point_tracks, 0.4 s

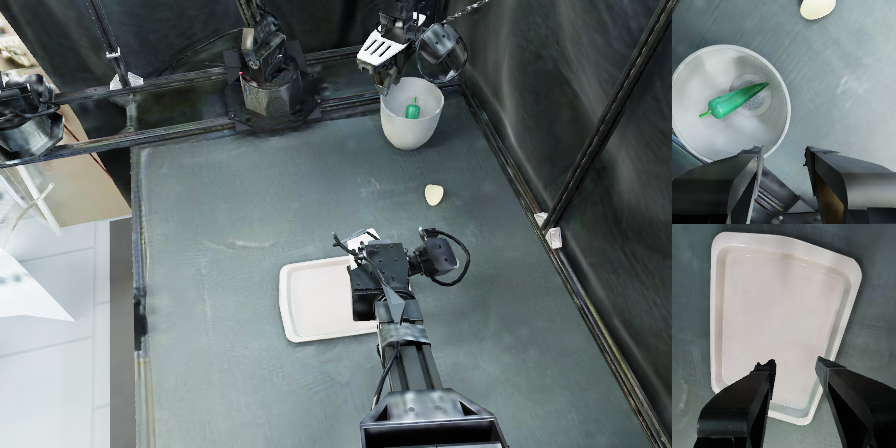R 52 113 849, 0 30 95, 33 90 -28, 29. L 98 -257 994, 10 60 79, -60 68 -43, 28. Camera 847, -1 -57 -82
0: (374.3, 279.9, 0.735)
1: (363.7, 280.9, 0.856)
2: (374.6, 310.2, 0.842)
10: (387.4, 27.1, 0.899)
11: (381.9, 92.3, 0.984)
12: (396.4, 77.6, 1.004)

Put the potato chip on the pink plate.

0: (394.4, 247.2, 0.761)
1: (378.3, 247.7, 0.884)
2: (399.3, 280.2, 0.869)
10: (375.7, 3.8, 0.887)
11: (378.3, 73.5, 0.966)
12: (389.6, 57.7, 0.990)
